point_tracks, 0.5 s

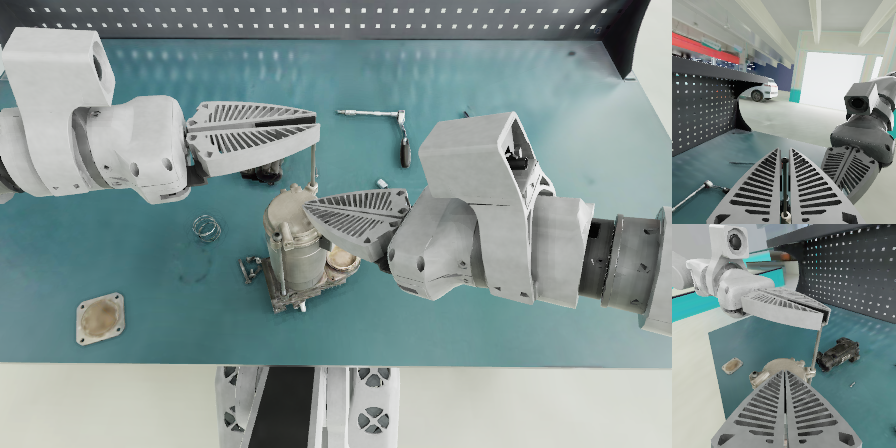R -22 -13 361, -77 -14 62, 53 -67 51, 0. L -32 -96 332, 96 -16 21, 25 80 -54, 10. Camera 546, 0 -45 -90
0: (417.5, 228.3, 0.287)
1: (310.2, 218.1, 0.356)
2: (320.6, 206.1, 0.366)
10: (175.9, 140.8, 0.306)
11: (307.0, 138.1, 0.324)
12: (301.1, 118.8, 0.340)

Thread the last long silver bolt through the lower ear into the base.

0: (417.6, 228.1, 0.287)
1: (310.3, 218.1, 0.356)
2: (320.7, 206.0, 0.366)
10: (179.8, 150.1, 0.315)
11: (306.3, 143.7, 0.335)
12: (302.4, 130.8, 0.346)
